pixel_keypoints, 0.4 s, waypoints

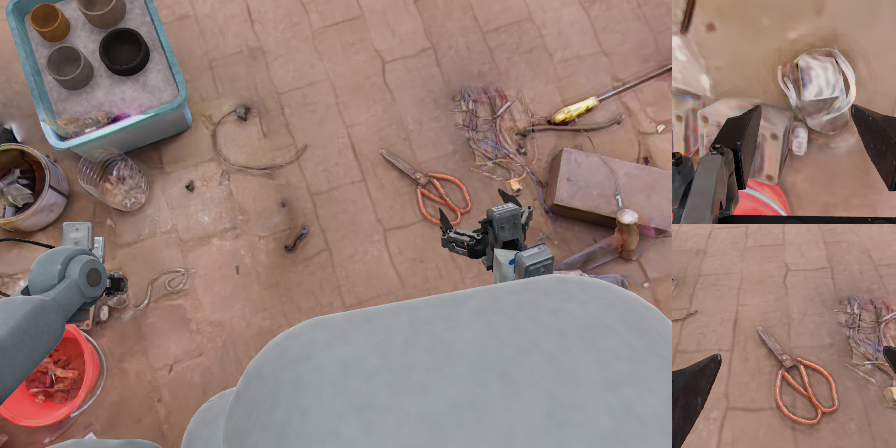R 215 -40 988, -24 -64 73, 95 -29 5, 101. L -434 117 1128, -21 13 97, 98 -2 22, 58. Camera 1189, 0 -21 -98

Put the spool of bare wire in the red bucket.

L267590536299592533253600531
